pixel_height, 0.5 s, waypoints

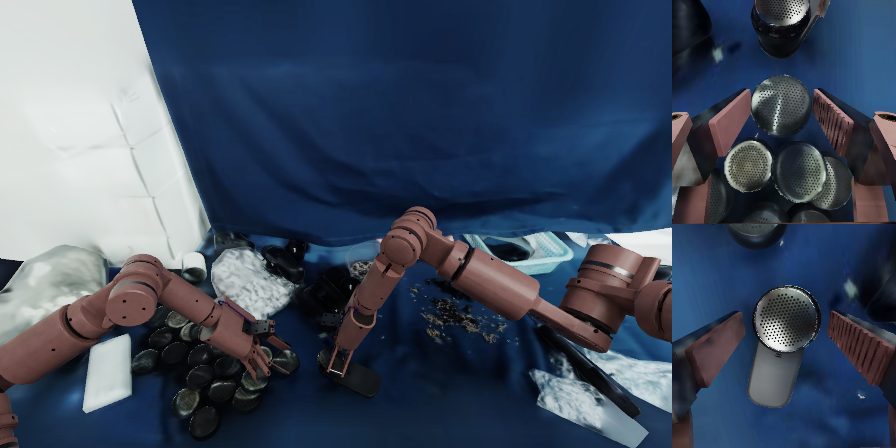R -10 615 366, -31 95 6, 20 0 98, 69. L -111 619 360, 56 82 4, 7 0 -100, 54. Base. Camera 672, 0 60 80, 100 1 0

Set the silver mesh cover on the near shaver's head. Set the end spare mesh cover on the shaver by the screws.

R332353073500498500501 L283356066500500500495 B500500500
